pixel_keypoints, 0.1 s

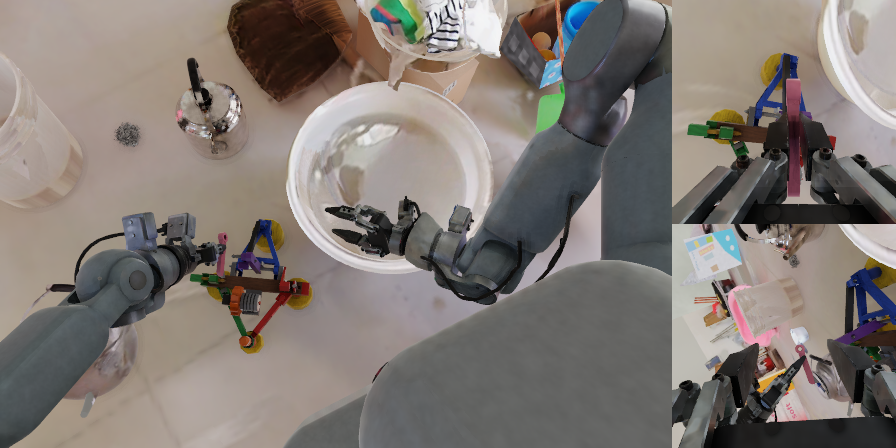R -5 -6 898, -86 -24 46, 21 65 73, 59. L -227 47 945, 27 -11 96, 95 -16 -28, 9. Camera 1198, 0 -31 -95

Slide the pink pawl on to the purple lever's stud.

R555519500493473498502517502 L351558500386542504378543500
